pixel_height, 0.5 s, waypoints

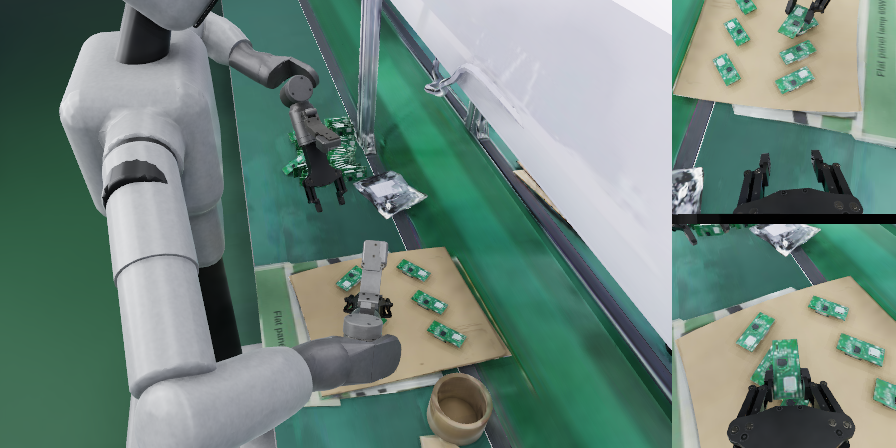R 65 800 666, 12 57 81, 99 -1 -13, 31. L -14 760 909, 29 77 -57, -89 0 -45, 48. Camera 869, 0 67 74, 100 0 0

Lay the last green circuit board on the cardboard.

R370329061499536502489 L330203110500500500501
